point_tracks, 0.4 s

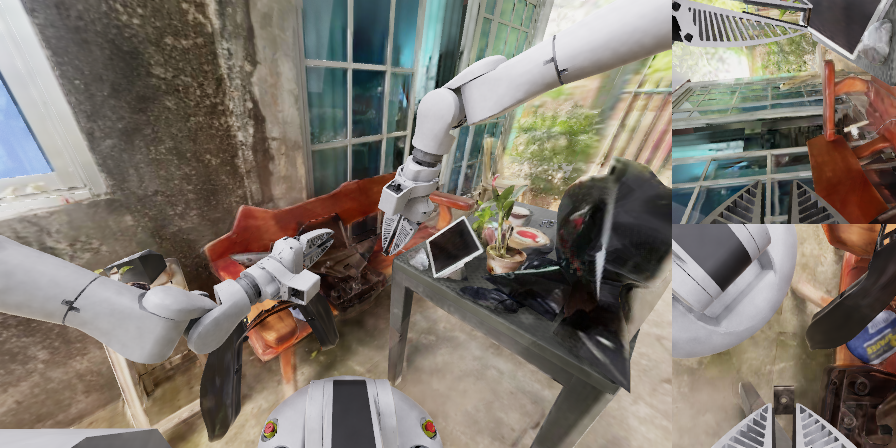R 140 62 636, -15 78 60, -67 -53 52, 12. L -20 33 637, 57 -36 73, -8 87 49, 17. Base. Camera 548, -2 -89 -45
0: (405.3, 210.1, 0.564)
1: (395.2, 251.8, 0.628)
2: (385.5, 244.6, 0.645)
10: (295.9, 258.6, 0.549)
11: (327.6, 242.9, 0.646)
12: (328.5, 230.9, 0.628)
base: (0.000, 0.000, 0.000)

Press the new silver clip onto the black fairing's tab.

0: (397.7, 211.6, 0.565)
1: (387.2, 252.4, 0.630)
2: (379.3, 246.4, 0.644)
10: (305.7, 270.0, 0.533)
11: (339.2, 254.8, 0.627)
12: (341.9, 243.4, 0.608)
